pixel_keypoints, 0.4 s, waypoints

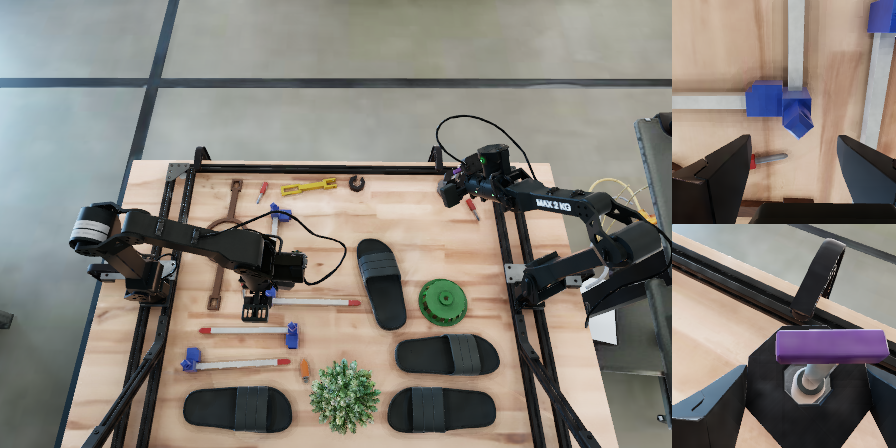R 321 -118 1146, -34 -23 91, 87 -44 21, 58. L -170 153 987, -3 43 90, -2 90 -43, 46. Camera 1054, 0 -43 -90

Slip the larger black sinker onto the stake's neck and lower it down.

R645449522611443525623435517 L420573500426618501428580498
